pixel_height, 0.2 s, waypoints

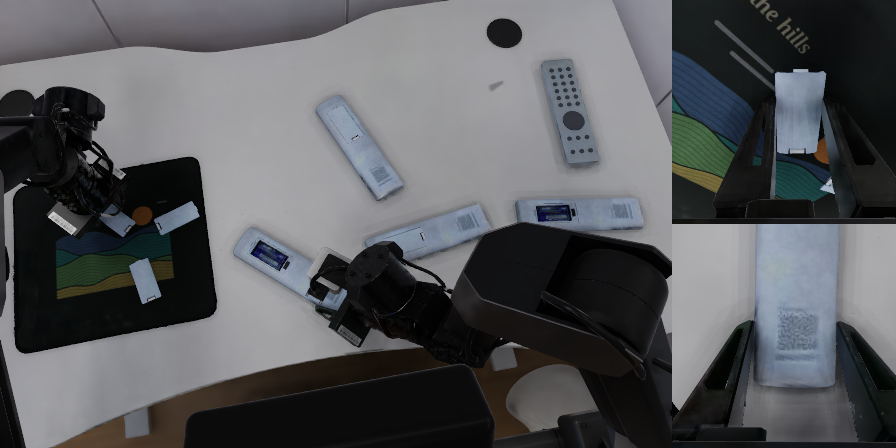R -4 765 158, -56 76 32, 50 1 87, 49. L -334 763 277, -9 99 7, 58 0 82, 27. Camera 778, 0 95 32, 100 0 0

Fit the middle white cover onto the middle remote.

R333293013500500500486 L105211022500500500493
